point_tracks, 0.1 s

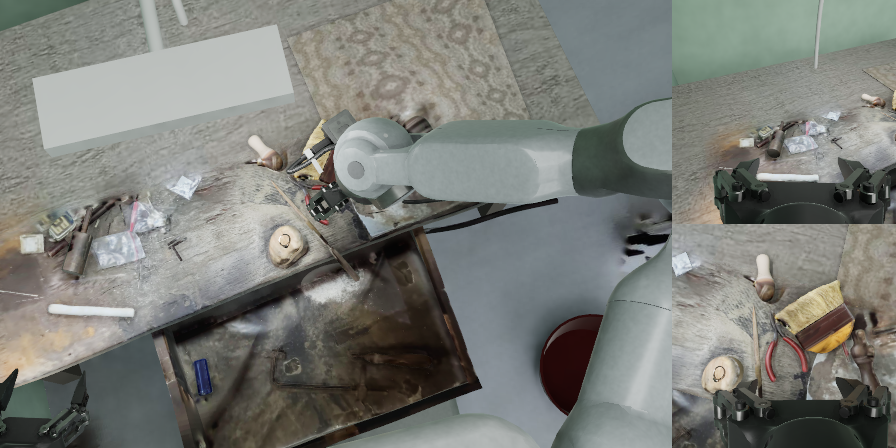R 9 -45 1299, -14 12 98, 80 -57 18, 89. L -374 196 1092, 3 -64 77, 100 2 -2, 89. Camera 1330, 0 -25 -97
0: (354.0, 181.8, 1.181)
1: (313.4, 215.2, 1.289)
2: (369.4, 175.2, 1.309)
10: (20.7, 452.0, 1.000)
11: (91.6, 375.1, 1.091)
12: (8.4, 372.8, 1.093)

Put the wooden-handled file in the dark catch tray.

0: (337.2, 210.4, 1.194)
1: (304.3, 247.1, 1.302)
2: (358.6, 205.0, 1.321)
